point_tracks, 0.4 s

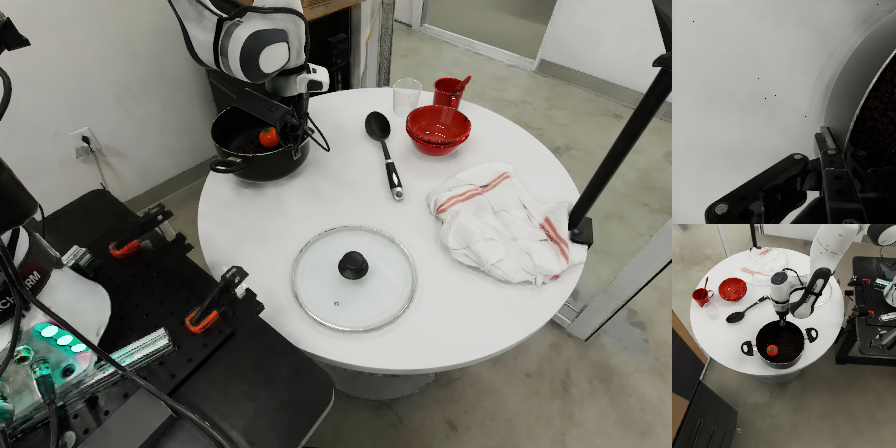R -98 -174 905, 3 66 75, -76 -48 45, 4. Camera 648, -4 -65 -76
0: (288.7, 107.3, 0.814)
1: (298.5, 153.7, 0.899)
2: (291.6, 149.8, 0.910)

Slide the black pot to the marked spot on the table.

0: (301.1, 102.2, 0.761)
1: (309.7, 151.7, 0.847)
2: (303.3, 148.3, 0.856)
